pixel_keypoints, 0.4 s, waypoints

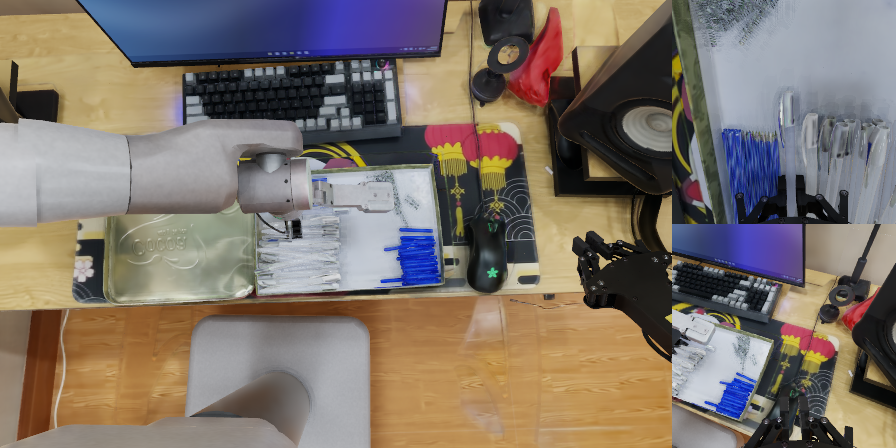R 275 24 498, -29 -58 76, 93 -37 7, 9. L -67 -20 784, 2 9 100, 6 99 -9, 8. Camera 768, -1 -23 -97

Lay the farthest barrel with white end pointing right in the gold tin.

R846657500741540500761527500 L451468487460491489459474489
